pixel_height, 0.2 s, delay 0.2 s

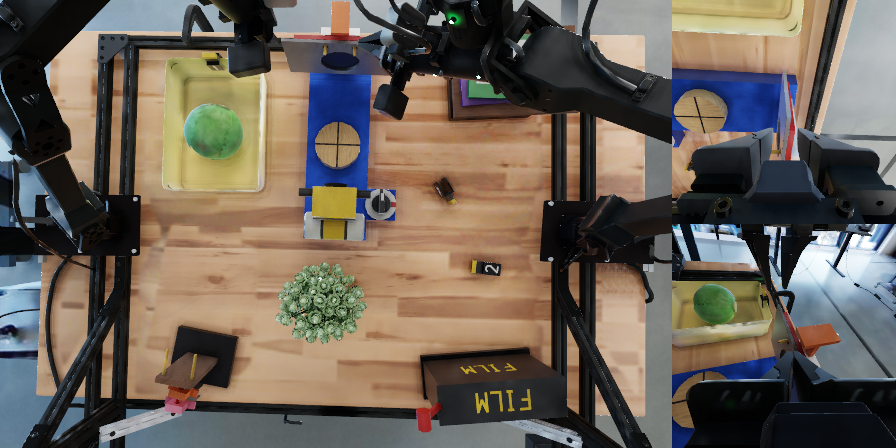R 36 521 277, -76 53 37, 32 -19 93, 0. L -107 536 307, 28 96 6, -5 -4 100, 19. Camera 737, -2 100 3, 100 2 0

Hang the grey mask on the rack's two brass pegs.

R366045216500500500500 L274035184498503503499
